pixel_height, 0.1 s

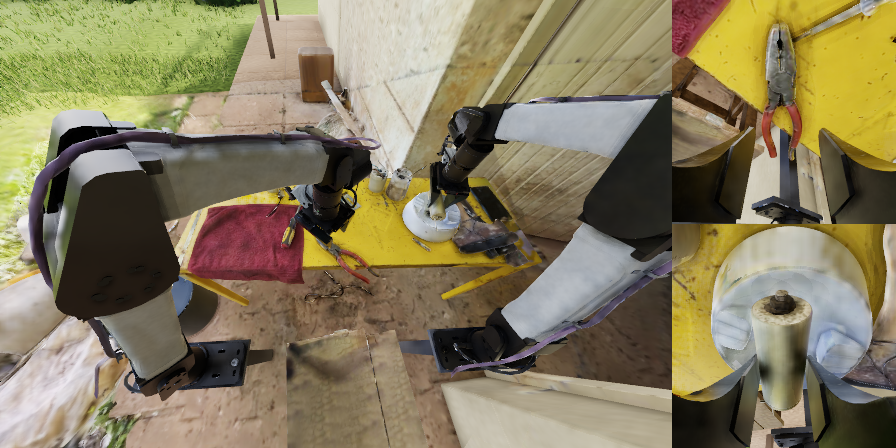R 317 435 363, 2 99 15, 98 0 -17, 40. L 5 434 245, -8 99 11, 63 -4 78, 56. Camera 515, 2 84 55, 100 -2 0

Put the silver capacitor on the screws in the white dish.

R440203081502502498460 L335238079497499501499
